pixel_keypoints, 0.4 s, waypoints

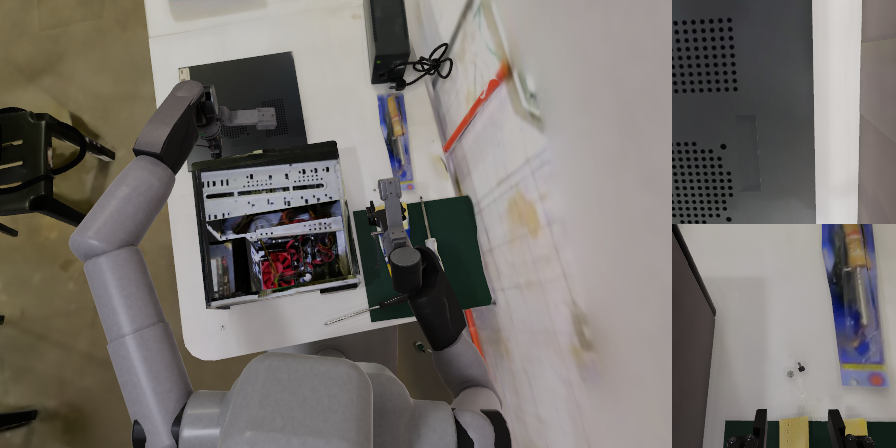R 114 -47 1089, -9 -52 85, 99 -13 3, 42. L -297 -194 1132, -9 16 98, 15 98 -14, 59. Camera 1154, 0 -20 -98

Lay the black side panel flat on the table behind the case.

R556510500533474500561469500 L357358472370404476367363475
